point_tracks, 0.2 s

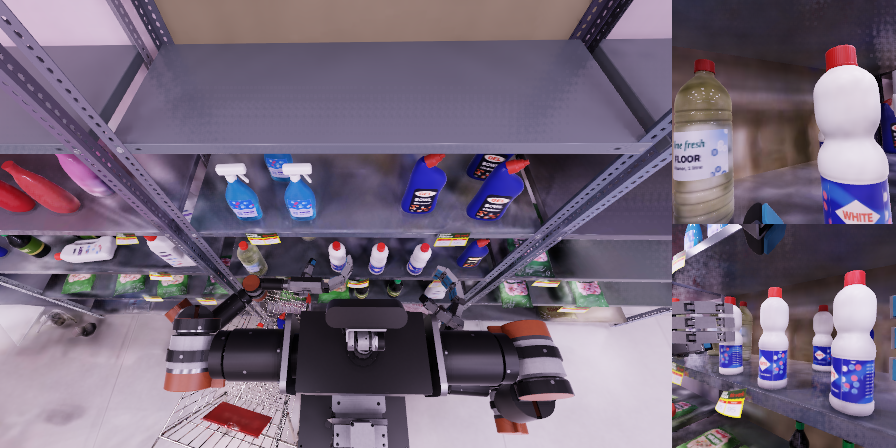R 330 242 1091, -84 -49 25, -45 36 -82, 121, tips -102 -40 148, -150 -182 138, -123 -202 135, -93 -218 133. L -54 149 1219, 14 -88 45, 84 -13 -52, 129, tips -103 40 146, -147 190 135, -120 210 133, -86 220 134. Camera 1227, -2 -50 -86
0: (458.4, 309.7, 1.061)
1: (431.2, 281.1, 1.148)
2: (423.1, 302.3, 1.033)
3: (-0.102, -0.040, 0.148)
4: (-0.150, -0.182, 0.138)
5: (-0.123, -0.202, 0.135)
6: (-0.093, -0.218, 0.133)
10: (317.6, 290.1, 1.165)
11: (338.3, 259.6, 1.181)
12: (307.8, 262.2, 1.258)
13: (-0.103, 0.040, 0.146)
14: (-0.147, 0.190, 0.135)
15: (-0.120, 0.210, 0.133)
16: (-0.086, 0.220, 0.134)

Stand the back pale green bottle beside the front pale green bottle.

0: (458.5, 309.8, 1.061)
1: (431.2, 281.1, 1.148)
2: (423.1, 302.3, 1.033)
4: (-0.150, -0.183, 0.137)
5: (-0.123, -0.203, 0.134)
6: (-0.094, -0.219, 0.133)
10: (305.0, 293.5, 1.163)
11: (326.9, 262.8, 1.172)
12: (296.1, 265.3, 1.260)
13: (-0.104, 0.038, 0.146)
14: (-0.151, 0.196, 0.132)
15: (-0.123, 0.216, 0.130)
16: (-0.090, 0.227, 0.131)
